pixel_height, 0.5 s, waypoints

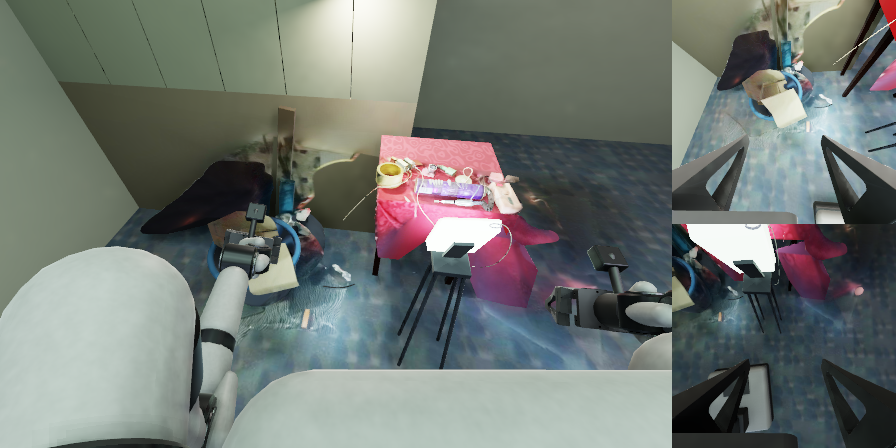R 466 543 295, 6 84 53, 99 0 -12, 89. L -218 619 525, -12 66 74, 98 21 -4, 89. Base. Camera 712, 0 72 69, 100 0 0

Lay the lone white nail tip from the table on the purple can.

R574307169500500500500 L256243093 B524507507
